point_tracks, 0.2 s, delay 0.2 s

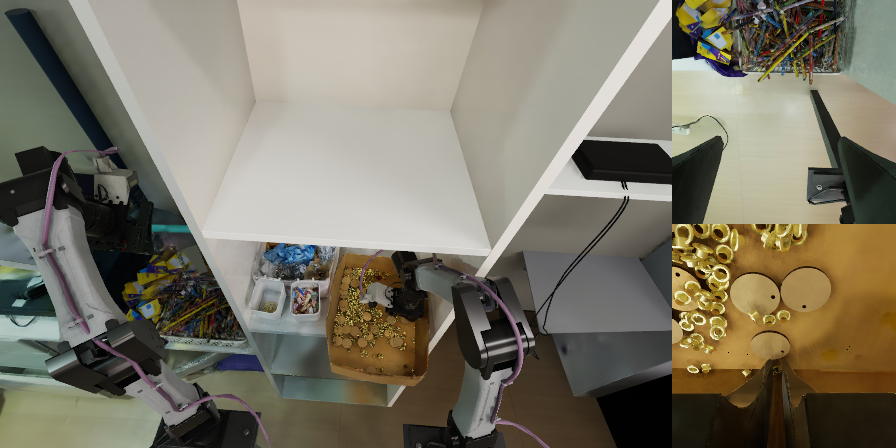R 214 271 927, -10 64 76, 14 -75 65, 7. L -432 46 668, -1 17 99, 100 8 0, 87. Camera 899, 2 -64 -77
0: (422.9, 298.7, 0.836)
1: (410.1, 322.1, 0.919)
2: (410.0, 313.4, 0.936)
10: (85.1, 239.0, 0.549)
11: (154.4, 248.2, 0.668)
12: (103.3, 244.0, 0.668)

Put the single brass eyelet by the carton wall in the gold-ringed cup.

0: (416.1, 285.9, 0.782)
1: (398.8, 306.1, 0.875)
2: (399.9, 299.1, 0.887)
10: (85.0, 239.0, 0.549)
11: (154.3, 248.1, 0.667)
12: (103.2, 243.8, 0.668)
